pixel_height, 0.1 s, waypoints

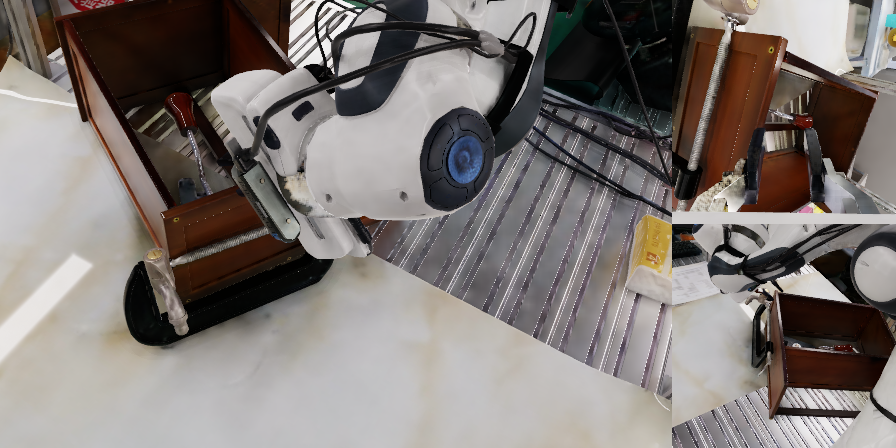R -51 523 462, -52 69 51, -57 -72 39, 29. Camera 776, 9 79 61, 99 -11 0

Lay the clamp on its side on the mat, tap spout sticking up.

R244265133549536553495
